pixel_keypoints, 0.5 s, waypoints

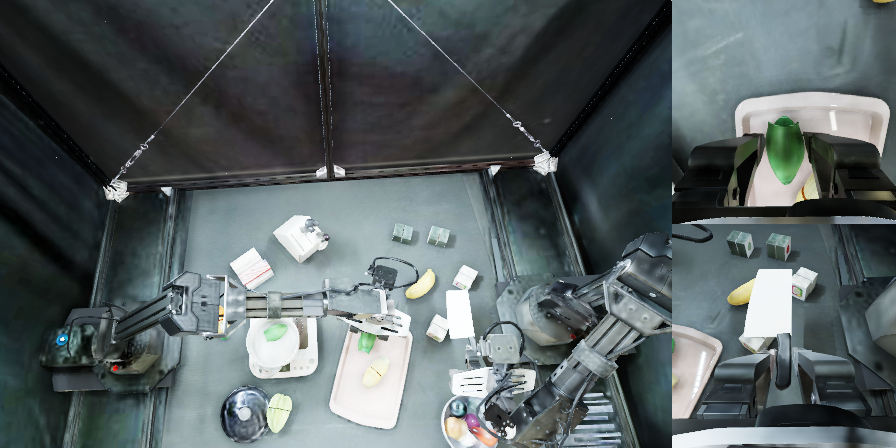R 285 258 860, -2 -36 93, 100 -4 1, 14. L 76 244 955, 2 42 91, 96 24 -13, 32. Camera 1009, -2 -42 -91

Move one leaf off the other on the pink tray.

R659750500632687500642686500 L536642491544662492524654492
